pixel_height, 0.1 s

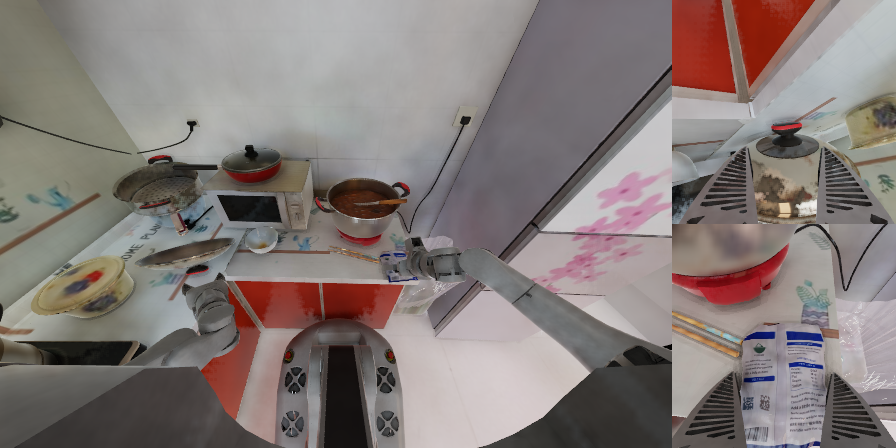R 267 664 474, -4 83 56, 100 -1 8, 118. L -467 599 363, -64 44 63, -76 -27 -59, 91. Base. Camera 684, 0 67 75, 100 -1 0

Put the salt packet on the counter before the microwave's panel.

R398267019500500500460 L203281085500500500501 B500500500
